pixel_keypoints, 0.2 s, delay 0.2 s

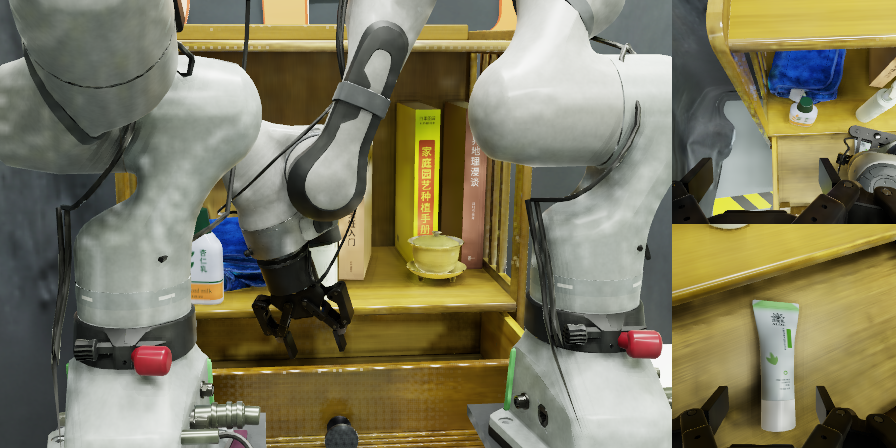R -27 187 1252, 30 88 36, 93 -18 -33, 75. L -275 -221 1122, -4 75 66, 100 1 5, 88. Camera 416, 0 -98 -22

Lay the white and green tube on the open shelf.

R468625511464730510520720511
